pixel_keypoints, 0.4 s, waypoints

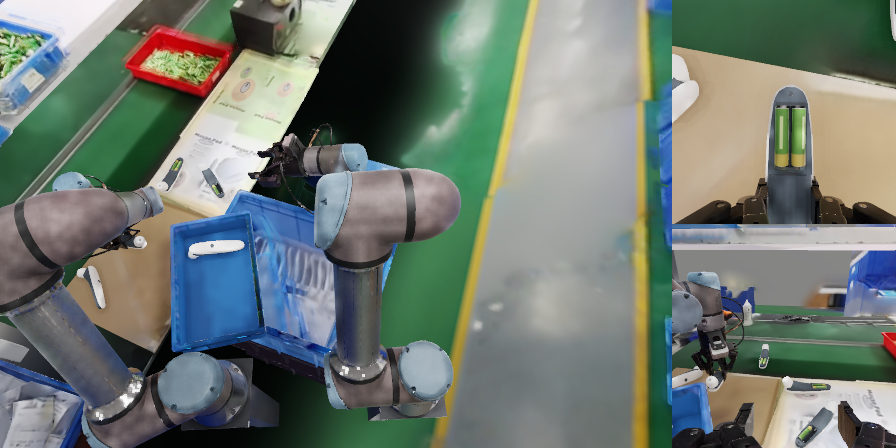R -223 -165 1109, -90 -1 44, 24 -85 47, 70. L -663 52 1255, 0 49 87, 22 -85 47, 33. Camera 1181, 0 -49 -87

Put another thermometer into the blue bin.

R457409500414433498427392502 L277486396299512400296522411
